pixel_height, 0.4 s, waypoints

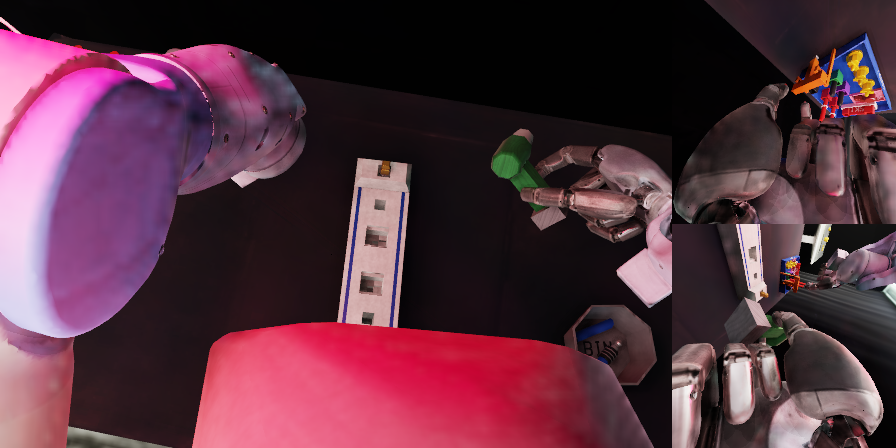R 231 602 262, -81 58 12, -48 -53 -70, 22, tips -50 -73 198, -47 -104 198, -28 -75 101, -8 -76 93, 11 -84 84. L -162 617 394, 5 94 34, -98 -1 17, 32, tips -50 74 196, -47 115 195, -28 79 96, -7 80 91, 13 87 82. Camera 790, 0 94 34, 100 0 0

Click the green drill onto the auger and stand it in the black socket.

R513190229501489513478 L210098173499501500503t500500500i500499500r500500500
